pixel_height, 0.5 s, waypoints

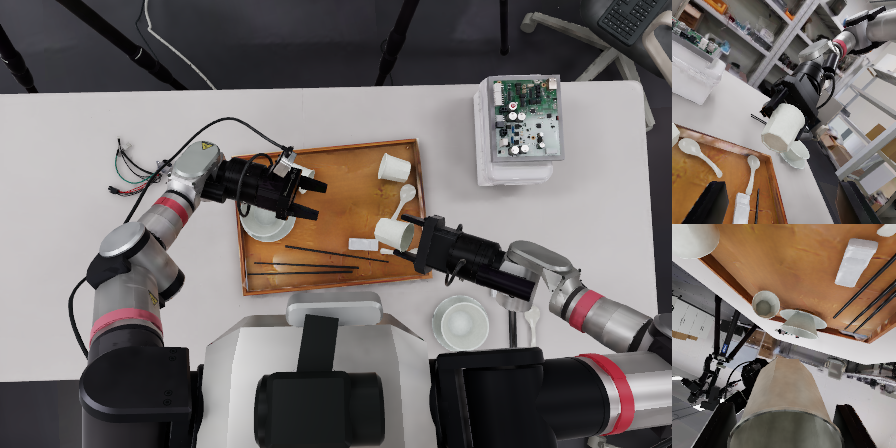R 139 920 19, -82 48 31, -18 29 -94, 65. L -42 898 91, 97 0 -26, -20 -63 -75, 70. Camera 1106, 0 100 5, 100 0 0

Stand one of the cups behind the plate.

R461266137427557443489 L312208197582432511475
